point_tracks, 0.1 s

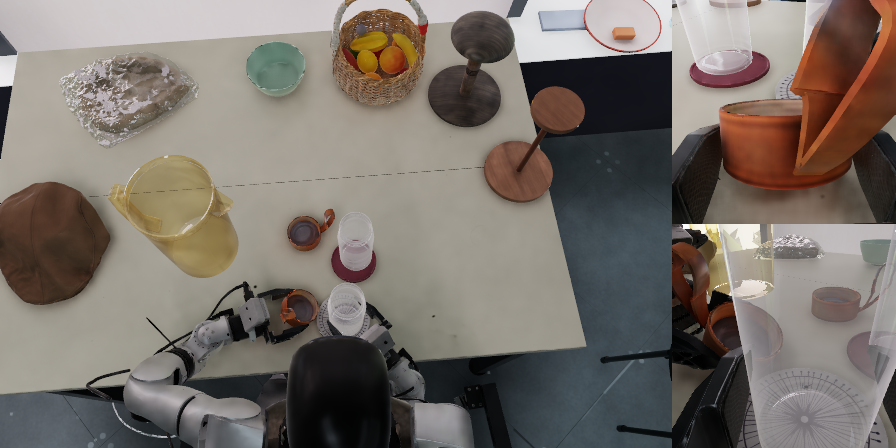R 17 167 1026, -64 -71 30, 77 -60 23, 64. L -75 165 1060, 92 -25 29, 35 87 -35, 67. Camera 1077, -1 -36 -93
0: (388.0, 363.2, 0.990)
1: (327.8, 327.5, 1.016)
2: (362.1, 298.8, 1.035)
10: (236.9, 328.5, 1.025)
11: (304.8, 330.5, 1.045)
12: (290.1, 288.9, 1.076)

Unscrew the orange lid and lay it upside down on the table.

0: (388.8, 363.3, 0.990)
1: (337.3, 320.5, 1.022)
2: (355.0, 305.9, 1.032)
10: (236.8, 328.5, 1.025)
11: (301.2, 320.7, 1.052)
12: (293.3, 298.3, 1.069)
